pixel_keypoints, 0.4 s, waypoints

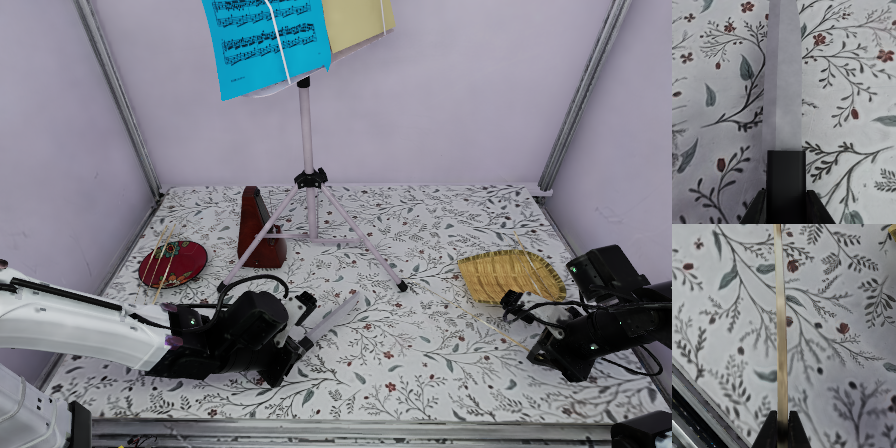R 334 222 628, -28 53 80, 68 -47 56, 4. L -74 227 675, 48 27 84, 71 44 -55, 24. Camera 663, -2 -76 -65

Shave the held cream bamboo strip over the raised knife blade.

R757661499694695504698683499 L414693507461697516455686497
